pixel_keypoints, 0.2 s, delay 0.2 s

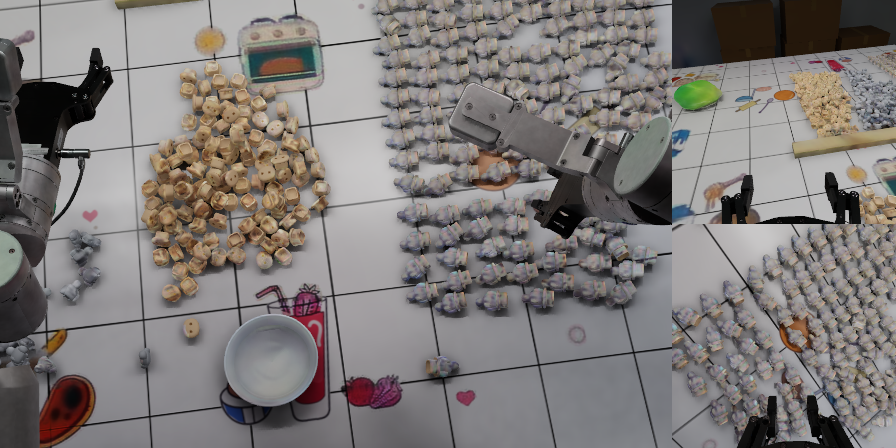R 212 -33 814, -11 -2 99, 45 -89 3, 29. L -274 -157 816, -2 -82 58, 100 1 4, 70. Camera 874, 0 -31 -95

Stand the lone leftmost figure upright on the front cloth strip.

R766501502716558498724492504
